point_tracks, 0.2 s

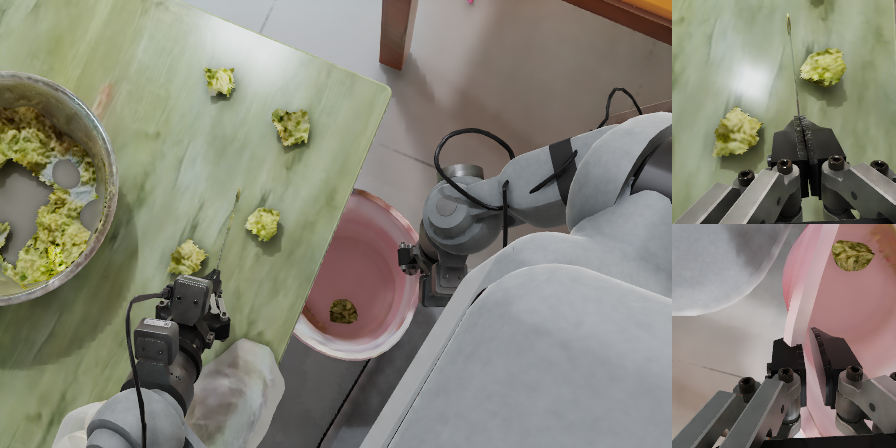R 120 73 1298, -14 25 96, -99 0 -14, 11. L -159 68 1106, 15 -49 86, 98 17 -7, 1. Camera 1707, 0 -17 -99
0: (432.7, 254.4, 1.183)
1: (423.1, 271.1, 1.300)
2: (403.6, 271.2, 1.295)
10: (188.5, 329.5, 1.002)
11: (223.4, 277.0, 1.105)
12: (208.0, 274.2, 1.106)

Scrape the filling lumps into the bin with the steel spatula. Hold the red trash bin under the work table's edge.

0: (432.7, 254.4, 1.183)
1: (419.6, 271.1, 1.299)
2: (407.1, 271.2, 1.296)
10: (181.8, 324.8, 1.034)
11: (220.7, 275.3, 1.135)
12: (206.6, 272.8, 1.138)
